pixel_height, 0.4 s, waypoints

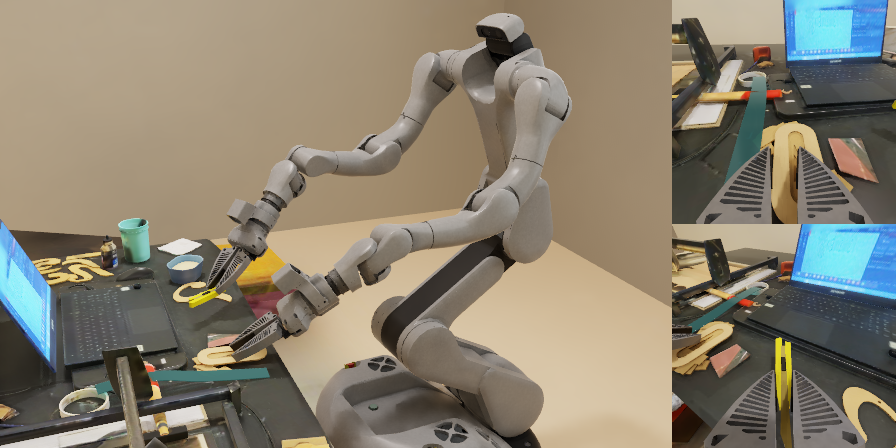R -288 752 1623, -49 62 -61, -78 -1 63, 20. L -207 791 1389, -82 53 -19, -23 0 97, 34. Base. Camera 824, 0 34 94, 100 0 0

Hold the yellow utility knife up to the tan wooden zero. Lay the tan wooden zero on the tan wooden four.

R222304033500500498480 L253334075500500500516 B499501499
